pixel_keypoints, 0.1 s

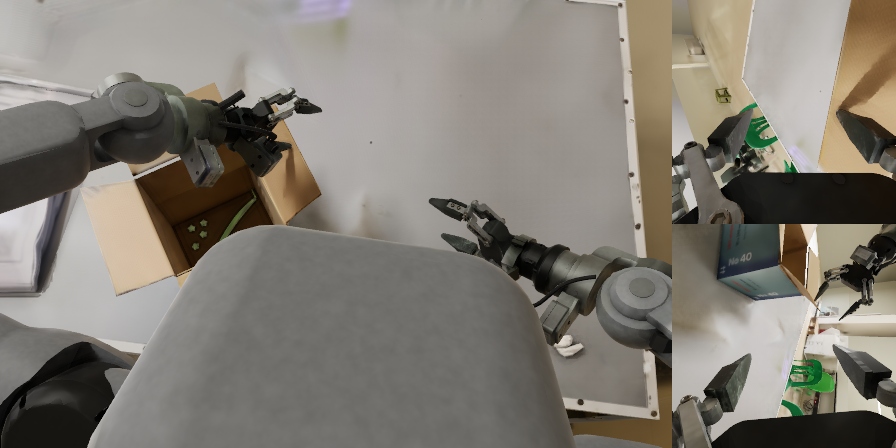R 156 -7 844, -71 -37 60, -33 -57 -75, 88. L -52 -155 896, 67 -11 74, -58 54 61, 88. Camera 1116, 0 -36 -93

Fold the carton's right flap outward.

R671540500608522500594461500 L424365543462397537497335541
